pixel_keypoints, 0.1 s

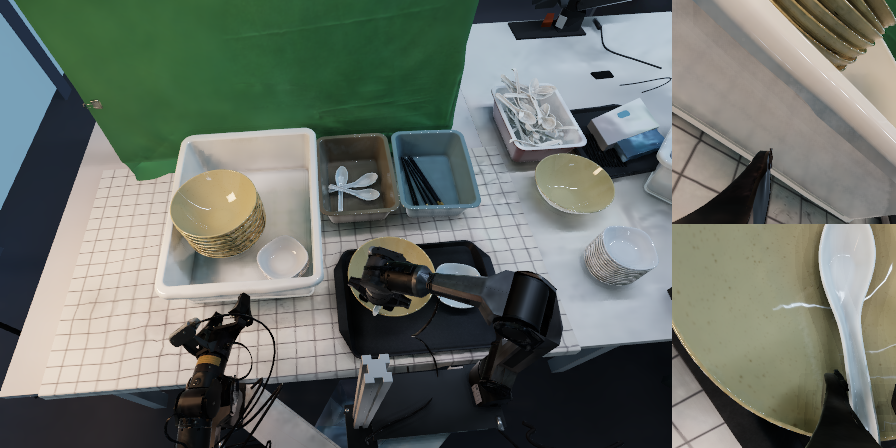R 105 181 942, 11 40 91, 91 33 -25, 34. L -243 193 892, 6 -64 77, 72 -51 -48, 100. Camera 990, -2 -54 -84

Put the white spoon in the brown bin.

R544596516532606515556620514 L379696500
